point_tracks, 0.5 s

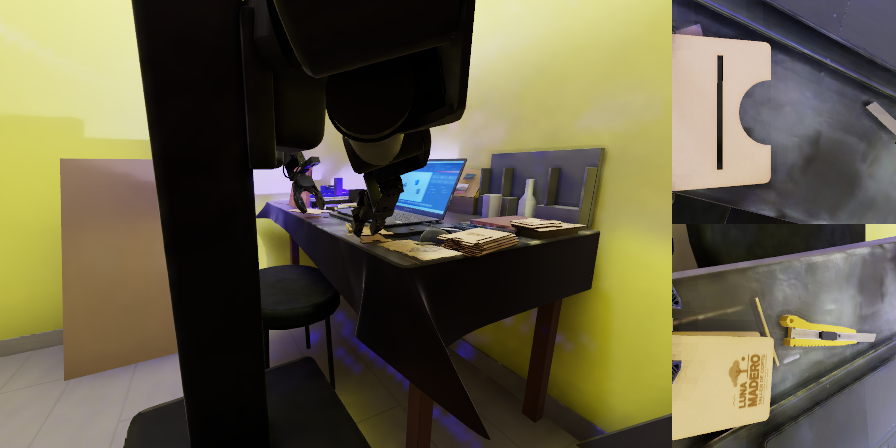R 85 17 738, -7 48 87, 98 -12 15, 31. L -88 -48 1122, 37 91 -18, -70 15 -70, 88. Camera 198, 0 -98 -20
0: (376.4, 206.4, 0.633)
1: (358.3, 231.5, 0.734)
2: (376.7, 229.1, 0.742)
10: (304.2, 186.2, 1.144)
11: (304.3, 213.8, 1.084)
12: (324.1, 210.7, 1.159)

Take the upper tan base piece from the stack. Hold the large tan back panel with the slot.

0: (376.9, 198.2, 0.629)
1: (364.2, 223.8, 0.733)
2: (371.4, 222.9, 0.736)
10: (303.9, 181.6, 1.139)
11: (308.0, 208.5, 1.094)
12: (320.5, 206.7, 1.141)
